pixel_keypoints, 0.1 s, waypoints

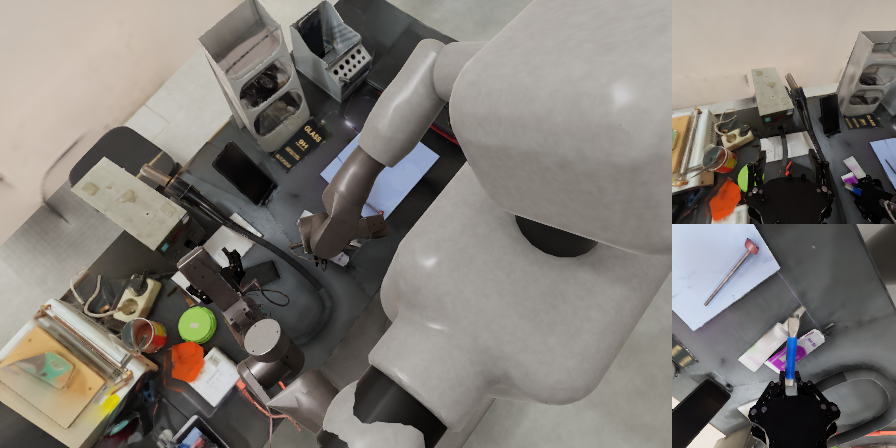R -49 55 1108, -11 15 98, 22 97 -12, 15. L -234 80 901, -53 -44 73, 76 -63 17, 70. Camera 1112, 0 -31 -95

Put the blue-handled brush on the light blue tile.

R481519470476523472477536474
